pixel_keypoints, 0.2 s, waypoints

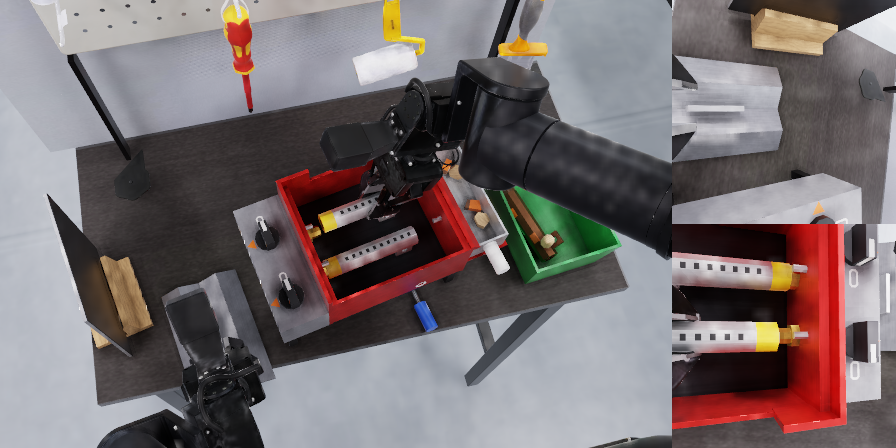R 52 -30 930, -34 50 80, -38 -85 37, 24. L -150 166 877, -22 -17 96, 92 -35 15, 25. Camera 953, 0 -39 -92

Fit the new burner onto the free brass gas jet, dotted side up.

R575398516541483519535464509 L390752501398686500368704501
